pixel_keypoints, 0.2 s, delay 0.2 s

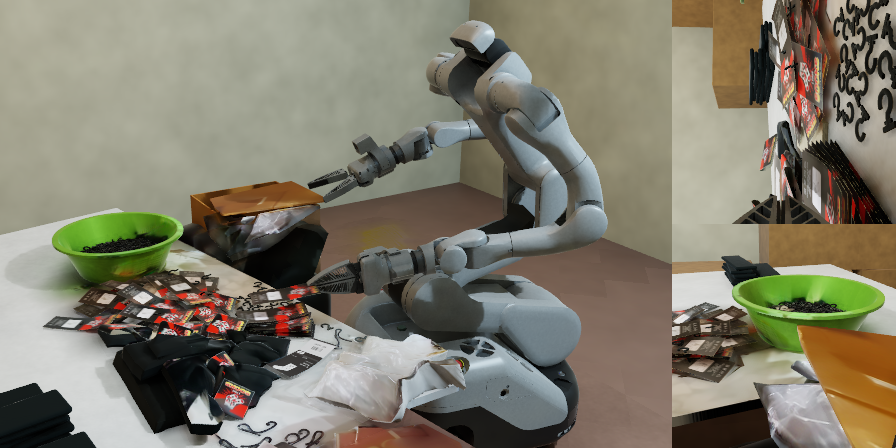R -49 -92 2215, -88 44 -19, -36 -33 88, 119. L -54 143 1811, -97 21 -15, 13 92 38, 1. Camera 842, 0 -94 -34

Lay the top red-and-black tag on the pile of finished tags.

L526573500478593499477586501
